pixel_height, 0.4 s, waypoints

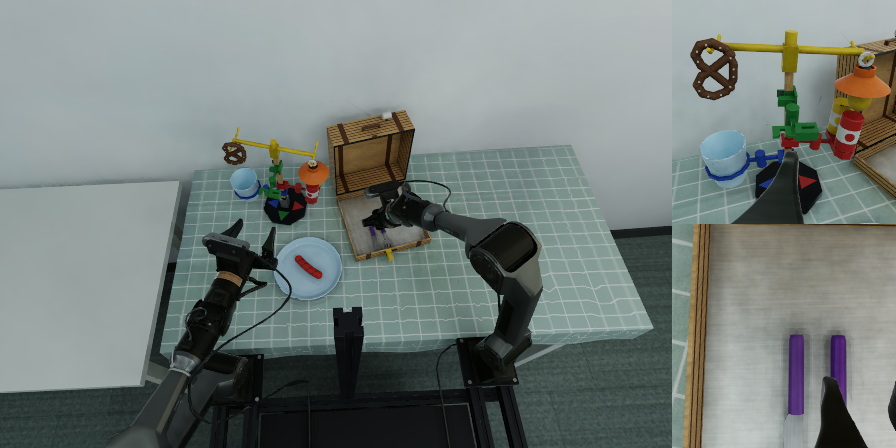R 109 915 539, -12 88 45, 97 -1 26, 28. L -190 724 402, 25 16 95, 96 5 -26, 69. Camera 981, -2 87 50, 100 2 0

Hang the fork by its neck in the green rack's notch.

R380219017500500500499 L256229256500500500501
